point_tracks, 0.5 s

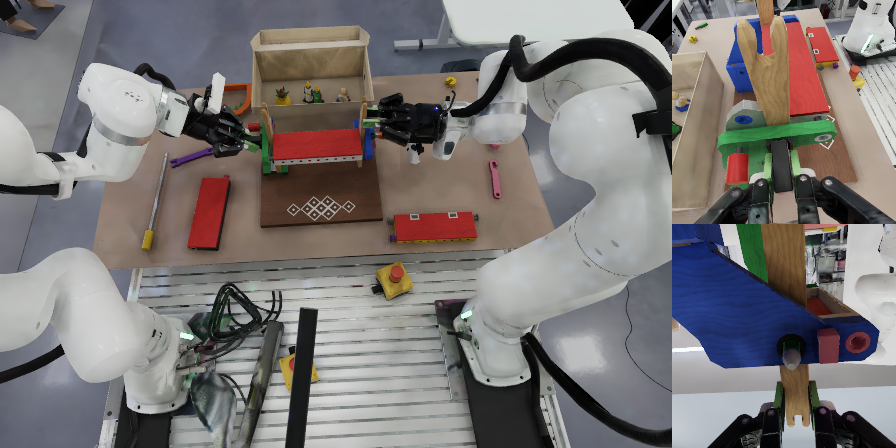R 69 -235 885, -99 0 -14, 6 90 -44, 27. L -196 -189 938, 78 24 58, 5 90 -43, 17. Camera 939, -1 -43 -90
0: (419.1, 119.7, 0.901)
1: (366.0, 109.5, 0.895)
2: (368.0, 126.1, 0.874)
10: (202.8, 123.7, 0.868)
11: (252.3, 149.7, 0.930)
12: (252.9, 136.9, 0.946)

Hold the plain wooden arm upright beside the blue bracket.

0: (419.0, 119.6, 0.901)
1: (365.6, 107.1, 0.897)
2: (368.2, 128.4, 0.871)
10: (203.4, 123.6, 0.868)
11: (252.7, 152.0, 0.927)
12: (253.6, 134.4, 0.949)
